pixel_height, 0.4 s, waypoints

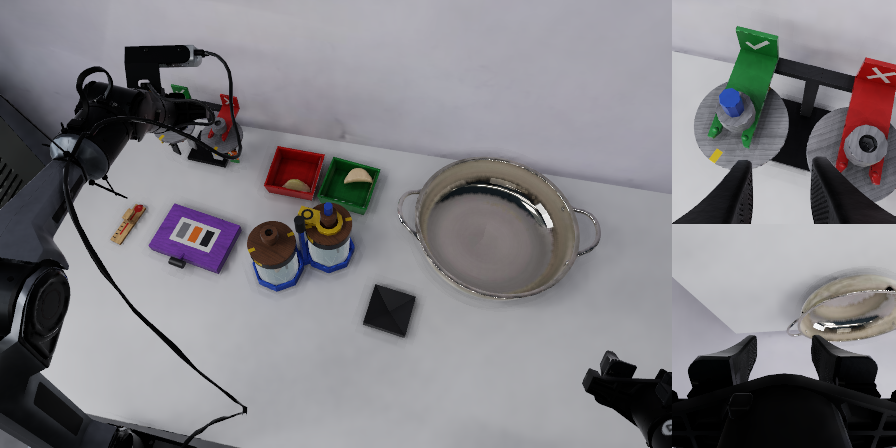R 353 584 121, 25 73 63, -94 1 35, 54. L -265 603 533, -4 76 65, 100 1 4, 25. Camera 796, 0 88 48, 100 0 0

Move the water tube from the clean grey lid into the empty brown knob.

R636371212500500500501 L160104176499491500501
